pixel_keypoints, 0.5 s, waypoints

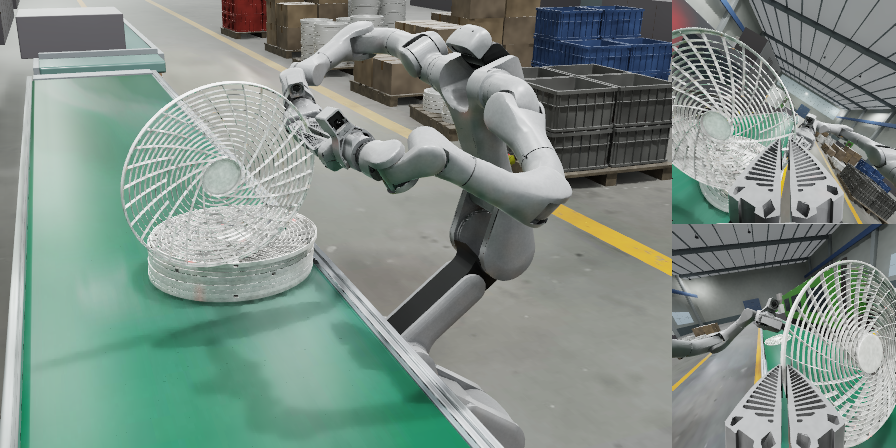R -60 -193 1820, 16 56 -81, -97 24 -3, 7. L -57 -201 1691, -49 -28 83, 72 -66 20, 13. Camera 873, 0 -94 -34

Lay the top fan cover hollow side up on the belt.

R468358494479382490471386490 L491364492475343494465354496
